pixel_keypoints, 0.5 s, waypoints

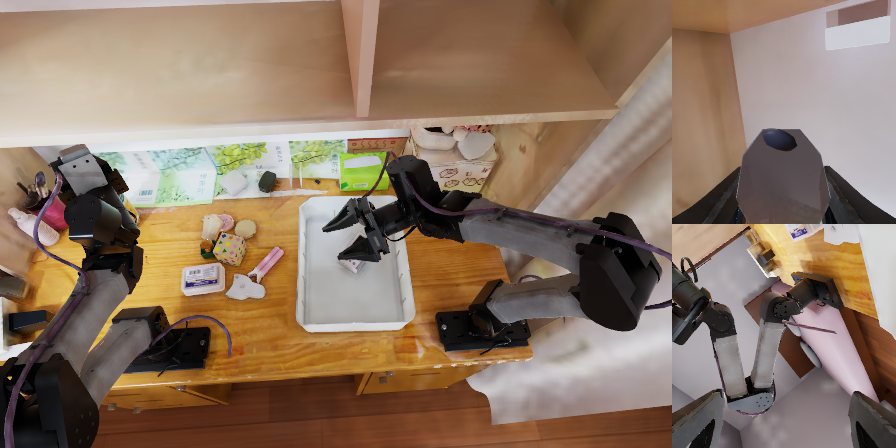R 1 35 724, -91 39 17, 42 79 44, 63. L -488 -122 695, -60 -77 21, 78 -49 39, 36. Camera 858, 0 -51 -86

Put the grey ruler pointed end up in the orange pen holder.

R558490500490499498510551502 L265472511247398517220418522
